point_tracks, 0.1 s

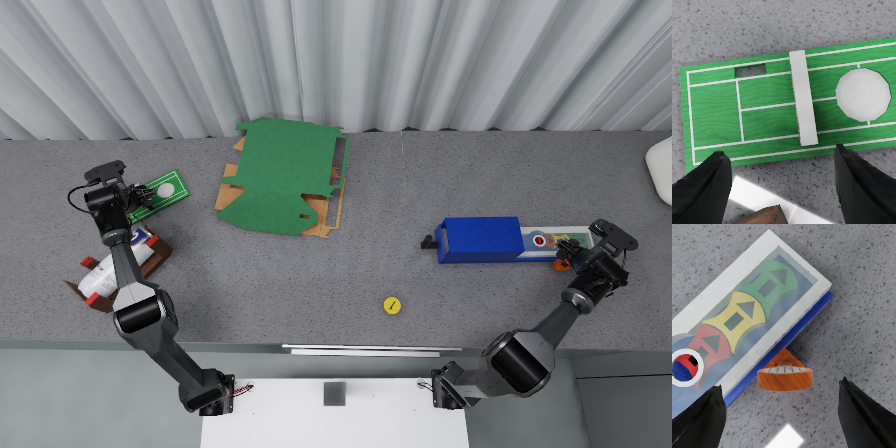R 594 87 973, 34 0 94, 72 64 -26, 61. L -539 -59 1052, -27 -4 96, 90 -37 24, 55. Camera 1056, 0 -38 -92
0: (592.0, 264.3, 0.860)
1: (564.8, 248.7, 0.983)
2: (593.9, 270.5, 0.962)
10: (120.7, 200.7, 0.936)
11: (146.4, 196.6, 1.061)
12: (117.3, 206.7, 1.043)

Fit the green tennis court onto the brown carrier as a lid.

0: (592.0, 264.3, 0.860)
1: (565.0, 248.8, 0.983)
2: (593.7, 270.4, 0.963)
10: (122.8, 198.4, 0.940)
11: (146.8, 194.9, 1.064)
12: (120.3, 205.3, 1.047)
